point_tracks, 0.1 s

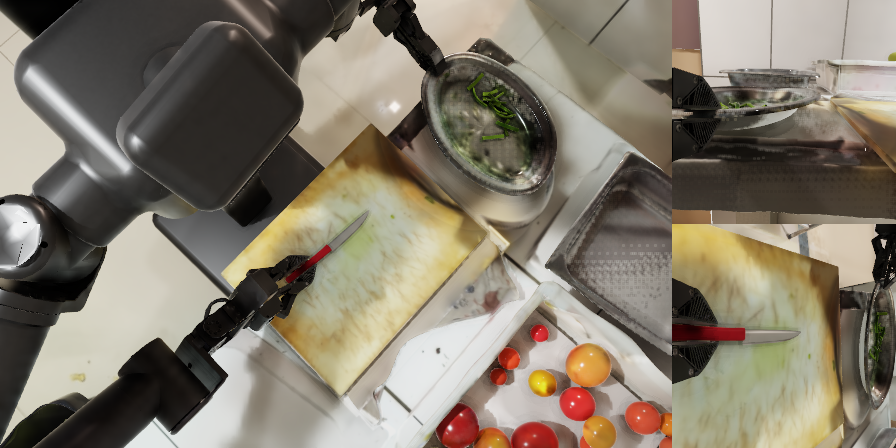R -58 80 984, 59 -40 71, 65 75 -13, 15. L 202 -312 1038, 66 75 10, -18 3 98, 8. Camera 1014, 0 -17 -99
0: (261.7, 297.8, 0.899)
1: (299.5, 259.3, 0.986)
2: (311.6, 273.4, 0.981)
10: (398.8, 20.1, 1.025)
11: (435.0, 69.7, 1.051)
12: (440.2, 65.3, 1.024)

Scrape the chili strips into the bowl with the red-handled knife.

0: (262.6, 297.1, 0.901)
1: (302.9, 261.7, 0.987)
2: (309.7, 269.6, 0.984)
10: (400.3, 26.6, 1.040)
11: (437.4, 74.3, 1.061)
12: (441.1, 71.1, 1.041)
